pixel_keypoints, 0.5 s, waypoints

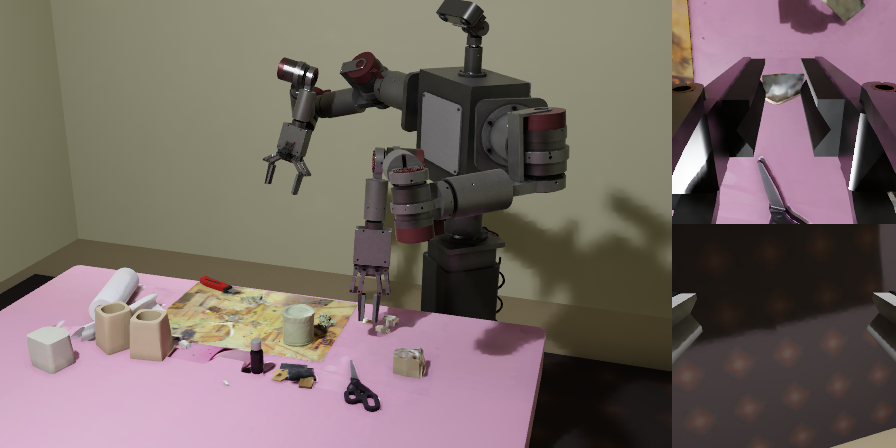R -168 -102 2395, -28 93 23, -86 -35 37, 82. L 73 206 1802, -6 98 17, 99 8 -11, 19. Camera 869, 0 -94 -34

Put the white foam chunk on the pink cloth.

R455393500 L542561496547639493533638494
